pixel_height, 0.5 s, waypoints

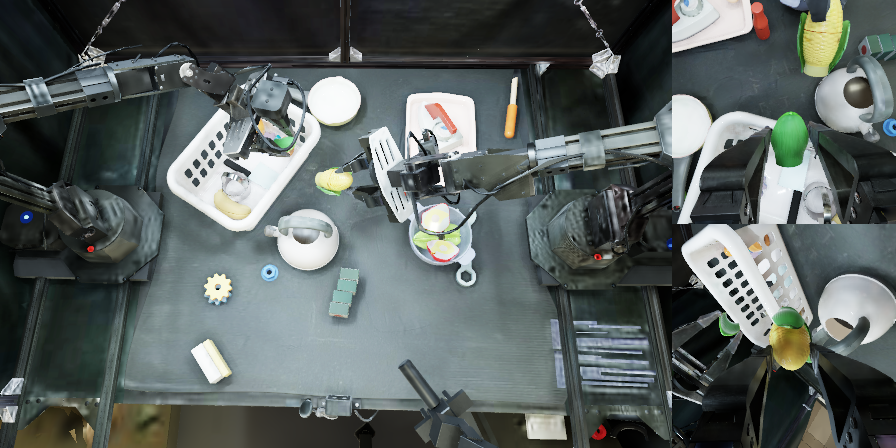R 8 742 331, -67 69 27, 36 62 -70, 30. L -96 744 403, 62 77 -14, -26 4 -96, 30. Camera 925, -1 95 32, 100 1 0

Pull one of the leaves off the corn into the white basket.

R346180183500500500470 L259130102523485557470
